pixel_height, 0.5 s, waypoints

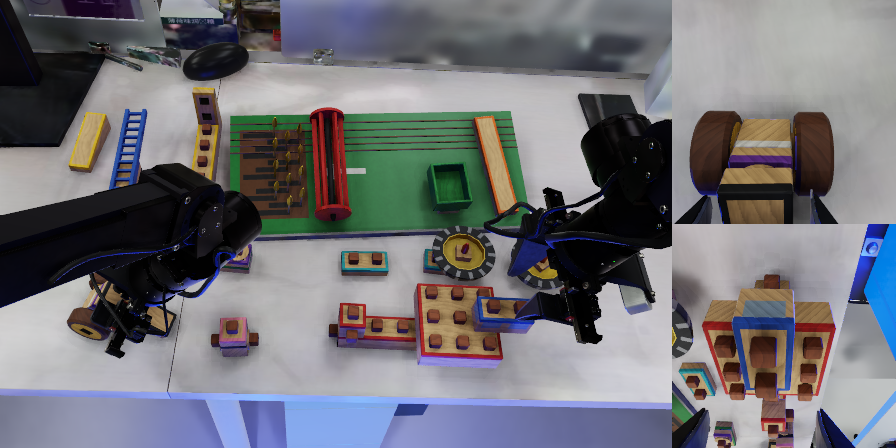R 232 561 308, -34 94 1, -2 1 -100, 51. L -226 640 330, -61 78 14, 22 -1 98, 47. Camera 700, 4 82 57, 100 -5 0

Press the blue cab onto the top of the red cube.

R520292139500500500501 L129289090500500501499
